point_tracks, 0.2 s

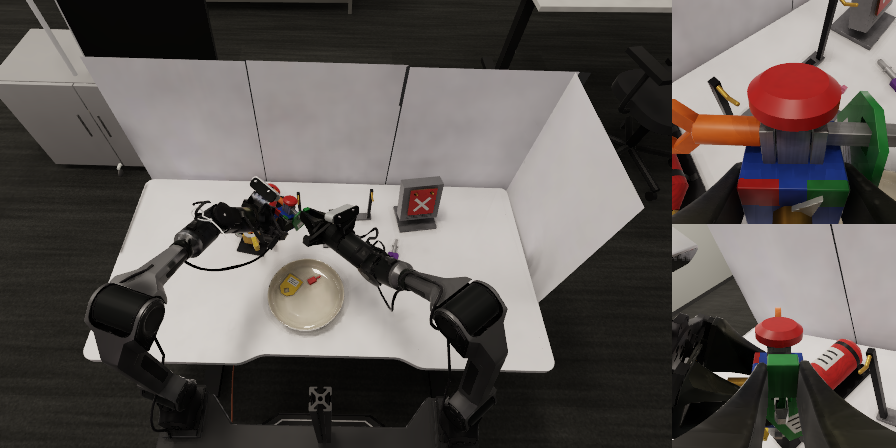R -67 -22 943, -71 -52 47, 67 -32 67, 15. L -133 -14 991, 53 -3 85, 71 57 -42, 48. Camera 1028, 1 -55 -83
0: (344.2, 242.1, 0.886)
1: (302.5, 217.1, 0.931)
2: (313.1, 212.7, 0.955)
10: (248.9, 219.2, 0.889)
11: (292.1, 226.1, 0.977)
12: (274.4, 210.9, 1.006)

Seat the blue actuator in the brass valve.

0: (343.2, 244.9, 0.892)
1: (302.5, 220.5, 0.940)
2: (311.5, 216.7, 0.960)
10: (249.2, 218.7, 0.888)
11: (291.1, 224.1, 0.978)
12: (276.1, 211.4, 1.002)
